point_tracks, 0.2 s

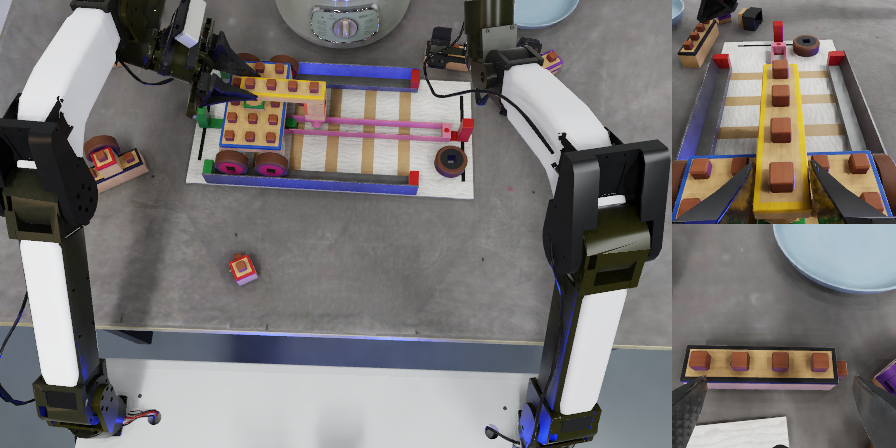R 231 -284 870, 13 -40 91, 99 15 -7, 87. L -128 -208 800, 88 24 42, -8 93 -36, 31. Camera 795, -1 -35 -94
0: (487.0, 59.4, 0.761)
1: (444.5, 46.1, 0.874)
2: (510.4, 54.5, 0.866)
10: (170.4, 56.2, 0.749)
11: (248.5, 100.1, 0.791)
12: (253.1, 71.5, 0.809)

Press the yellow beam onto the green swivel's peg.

0: (486.9, 59.4, 0.762)
1: (444.1, 46.1, 0.874)
2: (510.5, 54.6, 0.867)
10: (170.7, 56.7, 0.751)
11: (250.1, 91.4, 0.798)
12: (251.9, 80.3, 0.805)
